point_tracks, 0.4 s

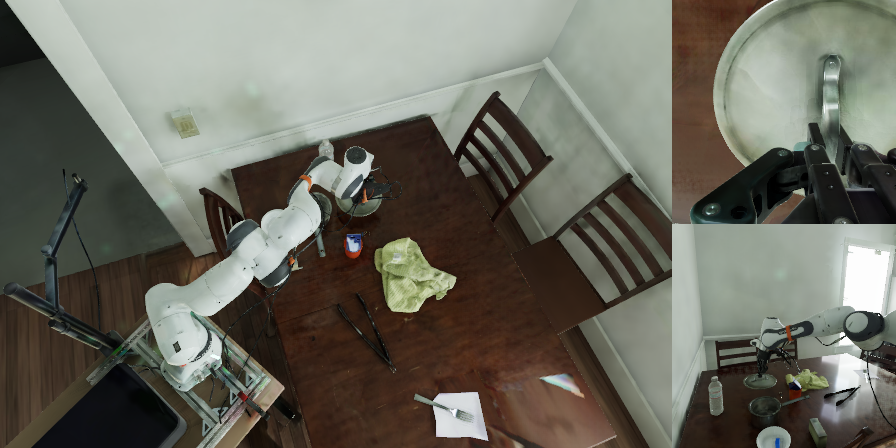R 93 -136 1799, 8 27 96, -92 39 -3, 14. Camera 1692, 0 -45 -89
0: (358.0, 179.6, 1.684)
1: (362.7, 188.8, 1.800)
2: (355.1, 192.0, 1.799)

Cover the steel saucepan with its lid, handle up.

0: (332.8, 182.5, 1.652)
1: (337.0, 192.5, 1.768)
2: (332.4, 194.8, 1.766)
